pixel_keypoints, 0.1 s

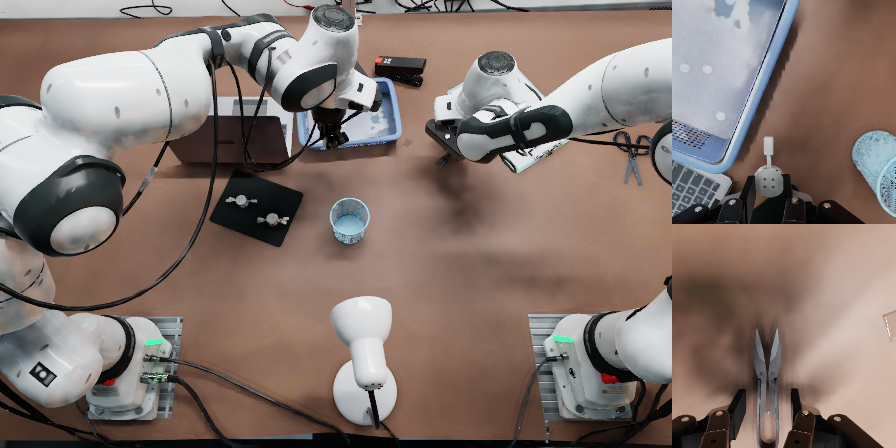R 322 -199 1137, 2 32 95, -68 -69 25, 42. L -21 -198 980, -5 36 93, 50 82 -29, 27. Camera 1028, -2 -32 -95

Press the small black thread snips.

R629357499621398502612386497 L493328500493380504489370496
